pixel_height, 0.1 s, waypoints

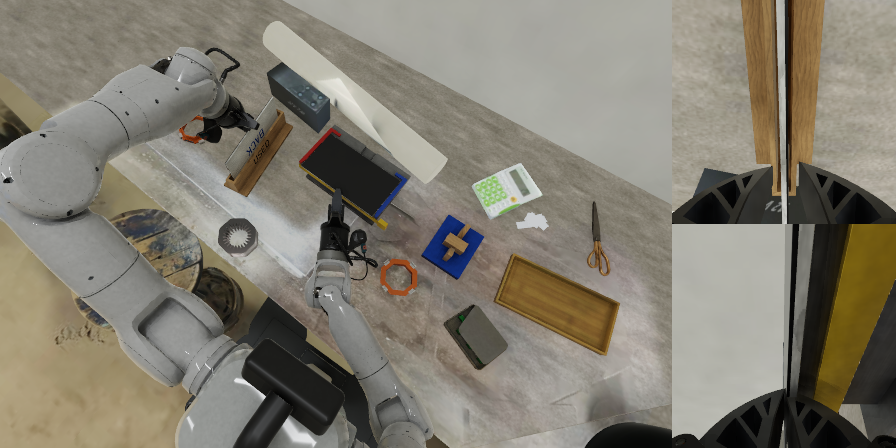R -2 858 393, 8 0 100, 0 100 0, 0. L -230 789 554, 16 94 30, -89 0 46, 24. Camera 954, 0 94 34, 100 0 0

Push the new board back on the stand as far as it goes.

R337193096500500501500 L245125165500499500499
